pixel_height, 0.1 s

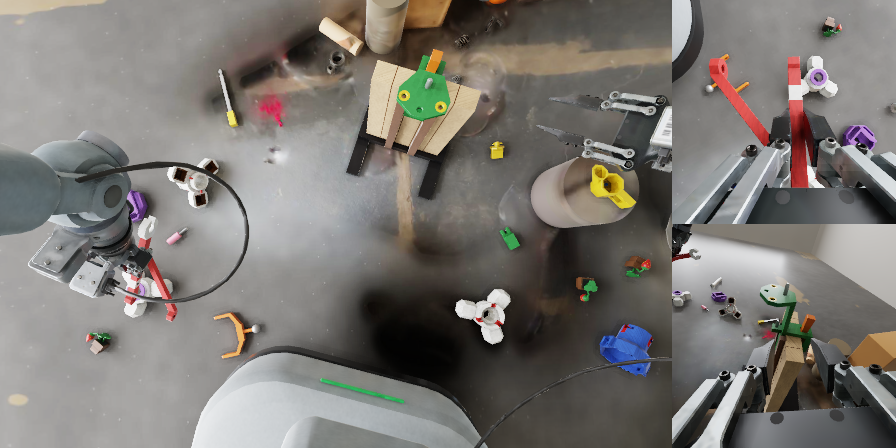R 263 526 182, -85 35 40, 30 -30 91, 36. L -390 677 -40, -26 88 -39, -92 -10 39, 12. Camera 967, -5 100 7, 100 5 0

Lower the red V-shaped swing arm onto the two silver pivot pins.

R552115441500500500501 L143270298501481500488
